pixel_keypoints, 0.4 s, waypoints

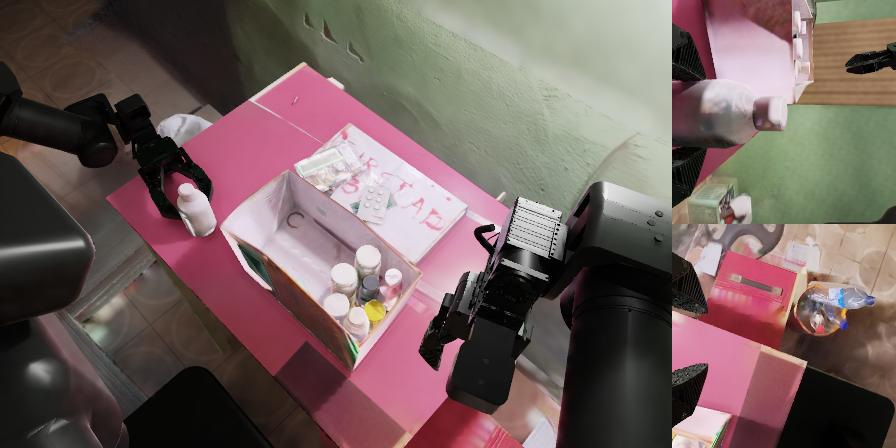R 152 186 653, -6 65 76, -91 -34 22, 44. L -264 -23 978, 59 74 -34, -81 51 -29, 49. Camera 876, -1 -51 -86

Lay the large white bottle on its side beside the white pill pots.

R646648500647736499594704501 L330405481354479488366468475
